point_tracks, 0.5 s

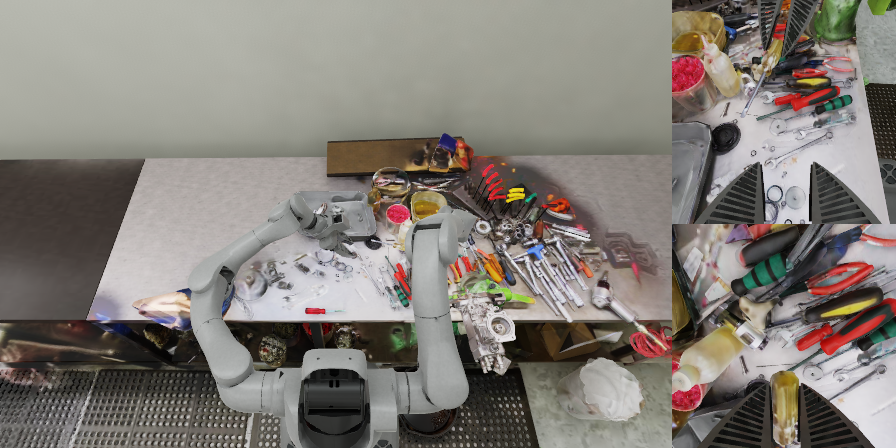R 279 90 1428, -22 30 93, -27 89 -36, 25. L 53 92 1376, 56 41 72, 6 84 -54, 44. Camera 1429, -2 -53 -84
0: (422.4, 239.2, 1.317)
1: (409.9, 242.2, 1.436)
2: (407.6, 253.0, 1.420)
10: (331.8, 236.3, 1.290)
11: (351.1, 256.7, 1.359)
12: (349.6, 241.5, 1.393)

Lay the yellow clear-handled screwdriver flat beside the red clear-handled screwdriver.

0: (406.0, 239.1, 1.320)
1: (392.0, 245.7, 1.432)
2: (391.8, 250.6, 1.425)
10: (339.0, 229.1, 1.289)
11: (357.3, 250.2, 1.359)
12: (355.6, 234.7, 1.394)
